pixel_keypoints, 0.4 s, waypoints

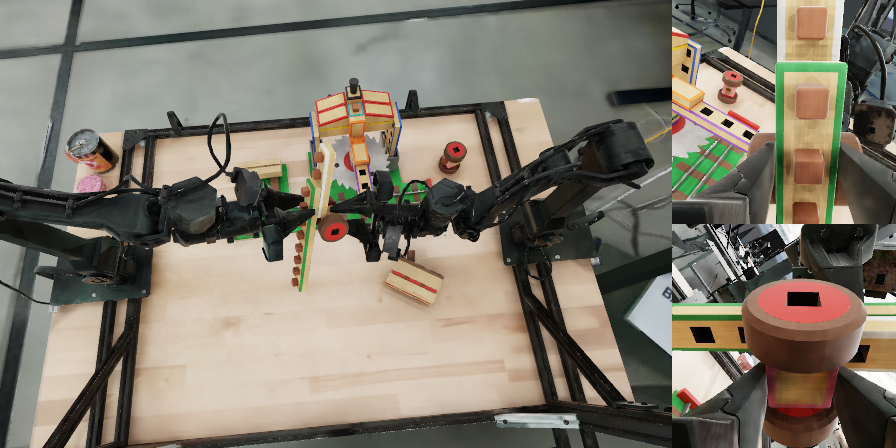R 0 -12 706, -100 -2 -9, 7 -77 -63, 31. L -53 -28 666, 92 -18 33, 37 64 -67, 31. Camera 890, -2 -36 -93

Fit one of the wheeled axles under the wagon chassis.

R565492495498496482499483509 L397495501471481518467470486
